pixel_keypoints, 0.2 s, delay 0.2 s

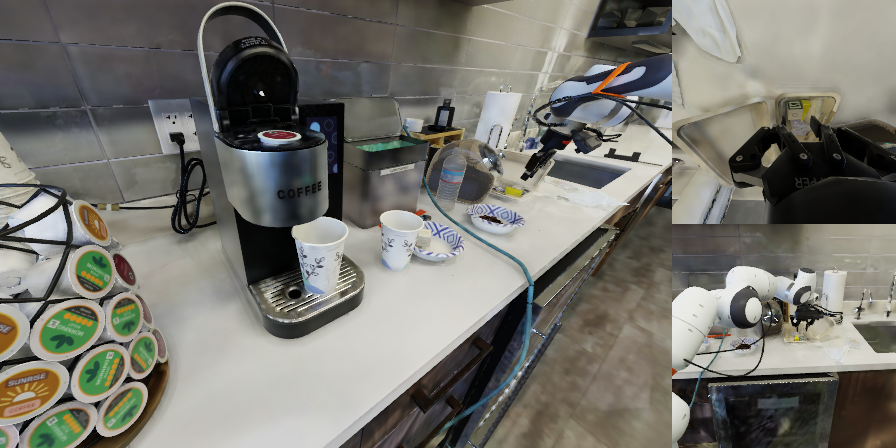R 673 -169 936, -17 73 66, -80 29 -53, 48. Camera 379, 3 -87 -50

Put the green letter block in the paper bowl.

R713382504693427501686431506
